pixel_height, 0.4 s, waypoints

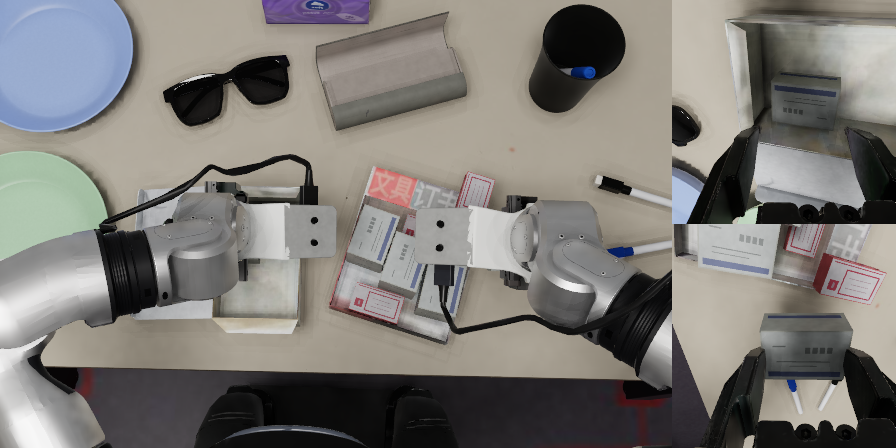R 167 793 178, 1 98 22, 3 -22 97, 48. L -101 838 200, -1 97 23, 0 23 -97, 57. Camera 905, 0 97 24, 100 0 0

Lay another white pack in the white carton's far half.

R460241109500499500490 L224236075498501500499
